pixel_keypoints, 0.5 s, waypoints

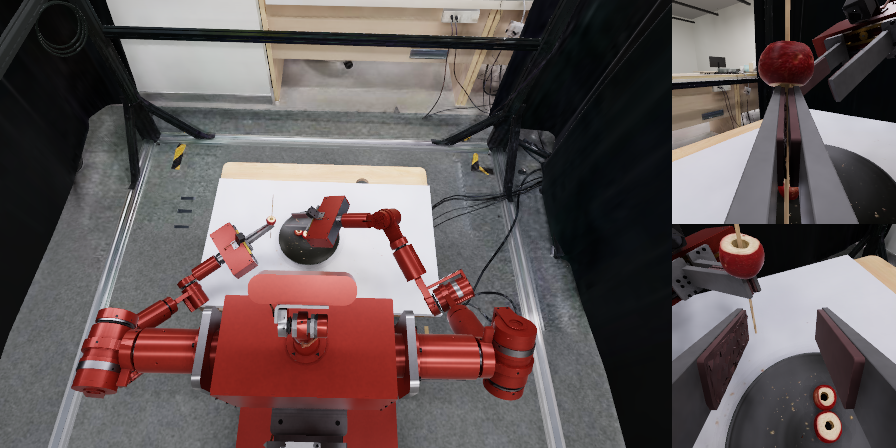R -134 -8 1262, -85 1 52, 33 -78 54, 40. L -208 7 1263, 82 -56 13, 56 72 -40, 1. Camera 1257, 2 -49 -87

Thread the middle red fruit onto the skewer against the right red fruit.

R494504557463513567473489565 L402536500435505501433502498
